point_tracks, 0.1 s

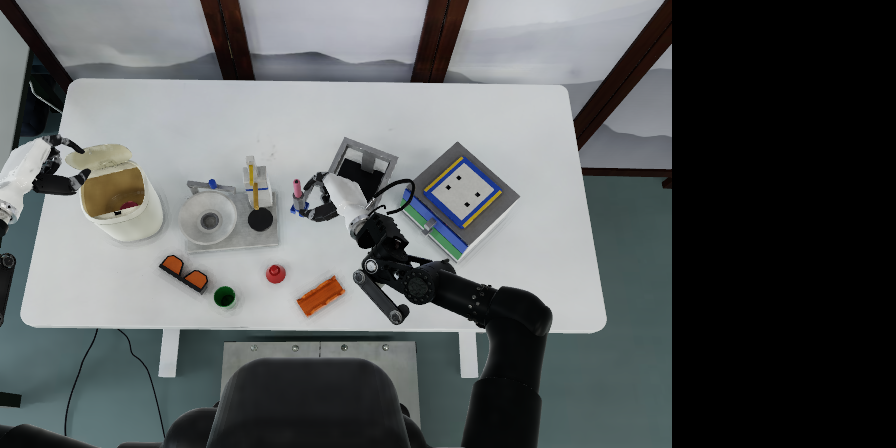R -63 -47 1111, -94 0 35, 13 -93 35, 43, tips -55 120 178, -61 184 194, -61 125 142, -81 131 131, -100 135 121. L -448 -111 988, 75 -21 62, -30 -95 5, 29, tips 44 109 194, 51 167 207, 49 121 147, 71 121 140, 92 120 134. Camera 1165, 1 -36 -93
0: (361.4, 199.6, 1.069)
1: (301.8, 214.8, 1.100)
2: (306.7, 186.1, 1.122)
3: (-0.055, 0.120, 0.178)
4: (-0.061, 0.184, 0.194)
5: (-0.061, 0.125, 0.142)
6: (-0.081, 0.131, 0.131)
7: (-0.100, 0.135, 0.121)
10: (8.5, 171.7, 0.913)
11: (80.4, 148.7, 0.989)
12: (88.1, 174.6, 0.986)
13: (0.044, 0.109, 0.194)
14: (0.051, 0.167, 0.207)
15: (0.049, 0.121, 0.147)
16: (0.071, 0.121, 0.140)
17: (0.092, 0.120, 0.134)

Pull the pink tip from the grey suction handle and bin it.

0: (360.3, 199.0, 1.068)
1: (300.5, 215.6, 1.098)
2: (305.9, 184.1, 1.122)
4: (-0.062, 0.184, 0.194)
10: (8.6, 171.8, 0.913)
11: (79.9, 147.1, 0.989)
12: (88.6, 176.4, 0.986)
13: (0.044, 0.110, 0.194)
